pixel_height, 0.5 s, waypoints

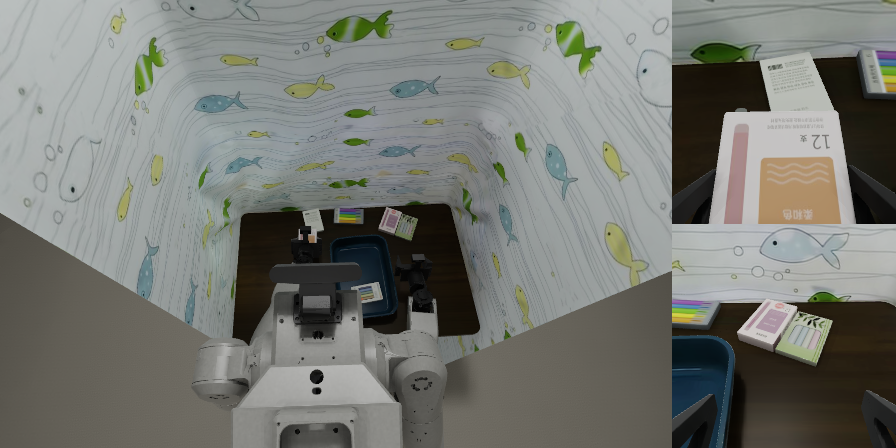R 296 1263 524, -3 36 93, 100 -1 4, 89. L -110 1318 626, -1 59 81, 100 1 0, 76. Camera 1421, 1 88 47, 100 -1 0

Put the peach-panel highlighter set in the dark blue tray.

R410258158 L355254107500565500482
